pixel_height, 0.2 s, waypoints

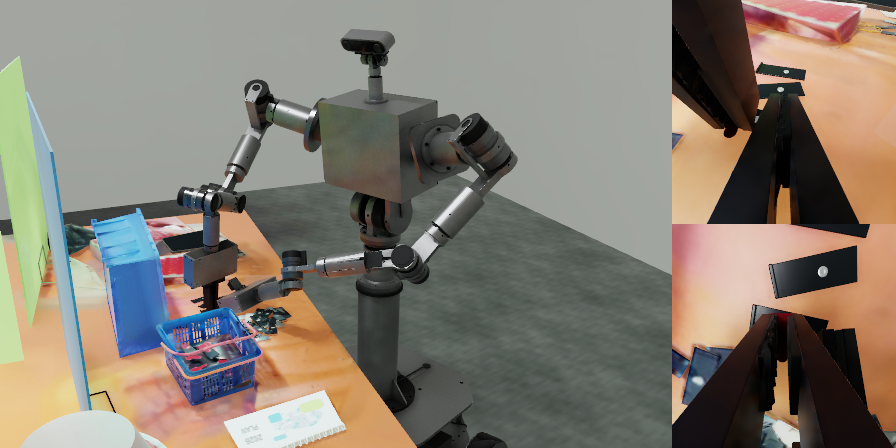R -336 815 1614, -9 99 9, 67 0 74, 7. L -307 821 1632, -69 44 58, 63 -3 78, 0. Base. Camera 840, 0 34 94, 100 0 0

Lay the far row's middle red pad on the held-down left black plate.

R210303023500500500496 L223302019 B500500500
